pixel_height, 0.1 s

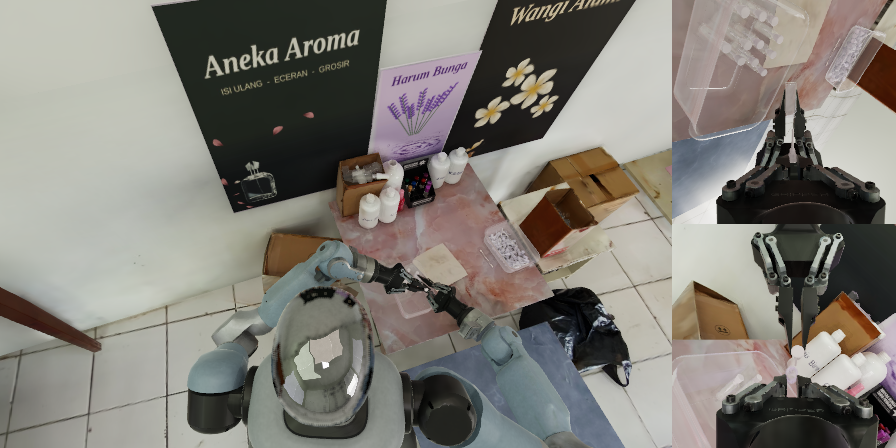R 241 1130 463, -62 25 75, 44 -68 59, 11. L 242 1084 414, 87 48 -10, 44 -68 58, 9. Camera 1249, -1 86 50, 100 1 0

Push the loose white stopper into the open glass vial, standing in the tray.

R419279119500500500489 L423288162499500500491
